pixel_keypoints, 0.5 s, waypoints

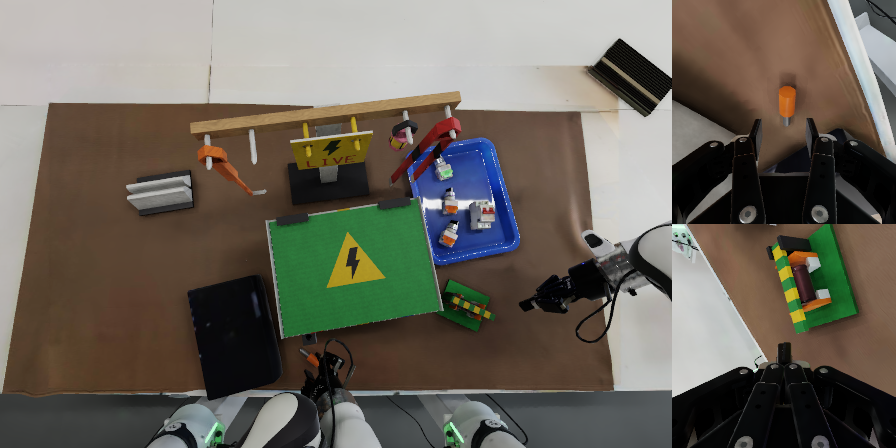R 442 190 712, -59 54 60, 51 -32 80, 0. L -55 351 764, -30 -8 95, -57 81 -12, 45. Camera 866, 2 -15 -99

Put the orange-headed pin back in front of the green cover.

R744589500689626496689617504 L492754503471729502486695503
